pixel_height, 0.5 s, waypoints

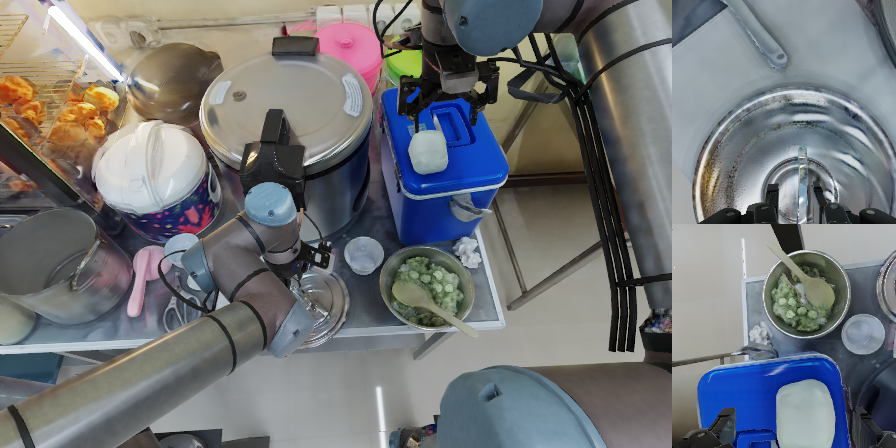R 183 450 451, 19 98 -3, -98 19 2, 87. L -106 770 269, 1 99 -11, 61 8 79, 27. Camera 874, -1 87 49, 100 1 0

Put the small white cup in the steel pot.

R443125424500500500501 L203267121546431513497
